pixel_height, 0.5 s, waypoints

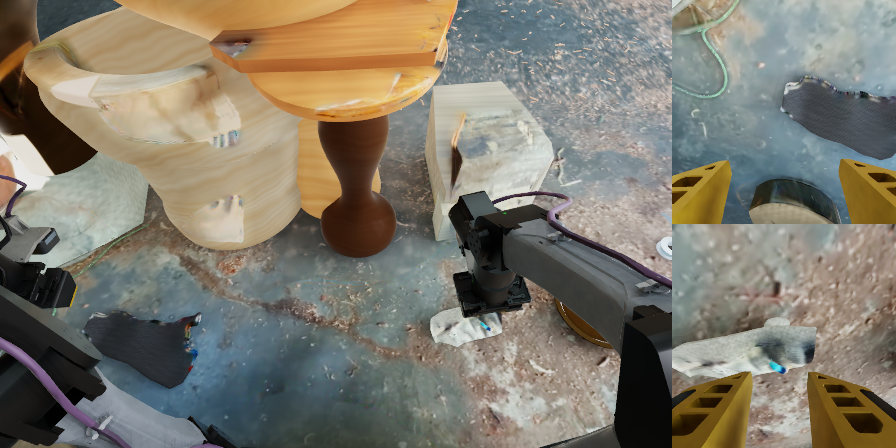R 210 649 254, 16 99 1, 99 -16 6, 34. L -522 541 247, -11 99 7, 99 11 2, 70. Camera 712, -6 82 56, 100 8 0

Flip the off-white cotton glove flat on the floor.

R483313031500504499501 L040299171500500500500
